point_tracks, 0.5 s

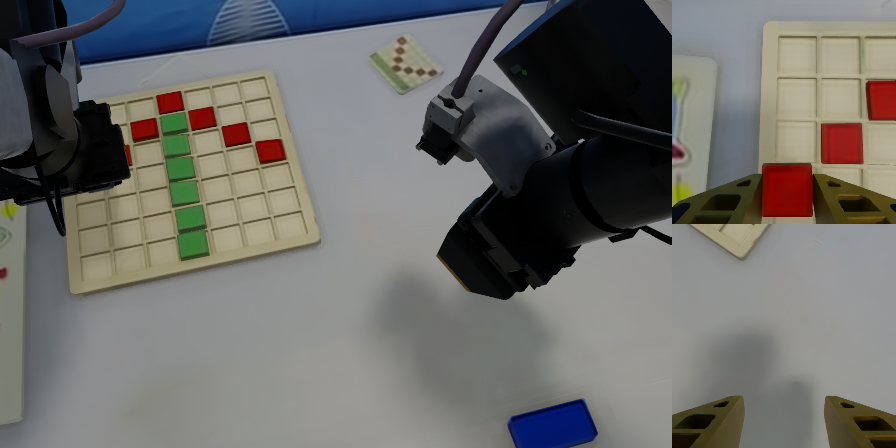R 104 6 541, -38 22 90, 64 -63 43, 40. L -226 -51 640, -16 5 99, 96 -22 17, 23. Camera 546, 0 -55 -84
0: (594.1, 189.9, 0.433)
1: (455.7, 260.0, 0.528)
2: (502.4, 206.9, 0.554)
10: (41.7, 142.1, 0.522)
11: (98.8, 159.6, 0.643)
12: (48.3, 170.0, 0.636)

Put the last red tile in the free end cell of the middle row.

0: (594.0, 189.6, 0.433)
1: (455.7, 260.0, 0.528)
2: (502.4, 206.8, 0.554)
10: (47.3, 152.7, 0.531)
11: (102.9, 174.2, 0.652)
12: (61.6, 182.5, 0.647)
